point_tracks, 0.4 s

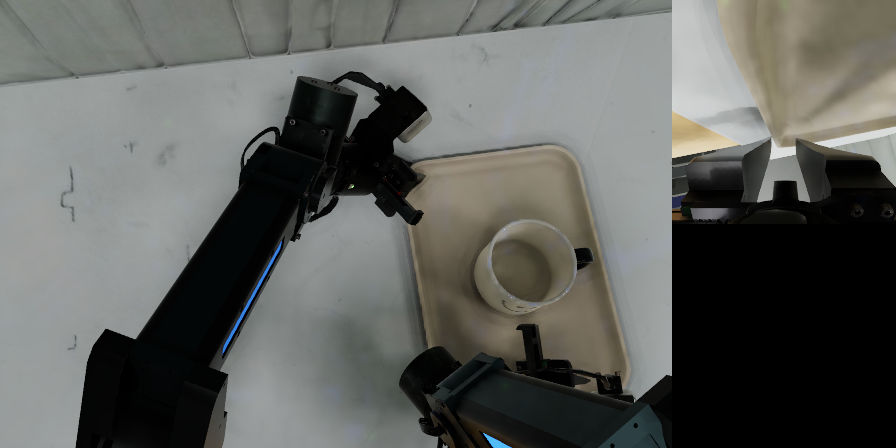R 269 186 716, 78 -5 63, -12 -99 8, 24. L 90 -62 788, 70 -4 71, -55 -67 50, 24. Camera 759, 0 -27 -96
0: (515.0, 419.3, 0.641)
1: (584.0, 414.1, 0.715)
2: (577.8, 373.3, 0.718)
10: (341.4, 171.0, 0.702)
11: (399.5, 161.5, 0.799)
12: (421.7, 184.4, 0.776)

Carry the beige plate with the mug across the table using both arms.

0: (515.5, 418.8, 0.639)
1: (586.1, 414.7, 0.712)
2: (579.5, 372.3, 0.715)
10: (341.0, 169.7, 0.699)
11: (398.8, 159.0, 0.796)
12: (422.3, 182.9, 0.773)
